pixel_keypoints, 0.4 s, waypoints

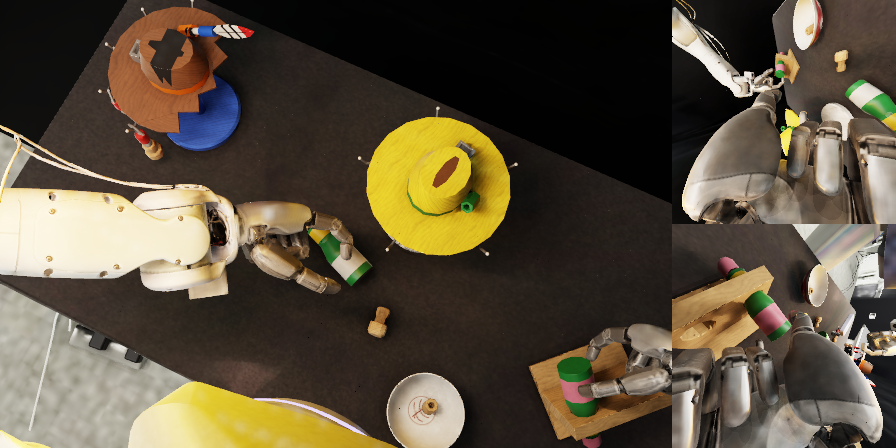R 361 215 823, -54 57 62, -48 39 -78, 64, tips -51 -57 198, -50 -133 202, -22 -78 100, -2 -81 93, 16 -87 81. L -2 62 766, 66 67 34, 25 -62 74, 49, tips -48 67 193, -46 129 199, -20 79 100, 0 81 94, 18 85 83. Camera 955, 0 -22 -98

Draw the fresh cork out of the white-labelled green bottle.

R866669478796701483790758477t500500500i500500500m500500500 L460480549505527588483595605t498496500i498506501
